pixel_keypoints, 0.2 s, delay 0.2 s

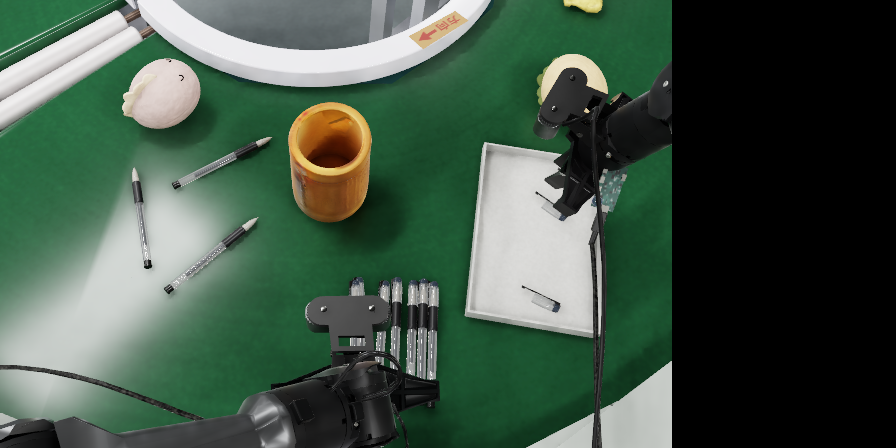R 265 -61 908, -30 25 92, -52 77 -37, 25. L 19 175 825, 2 14 99, -100 2 2, 5. Camera 850, 2 -45 -89

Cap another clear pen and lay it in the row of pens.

R805381506750416506732460504 L506751488493729490512729491
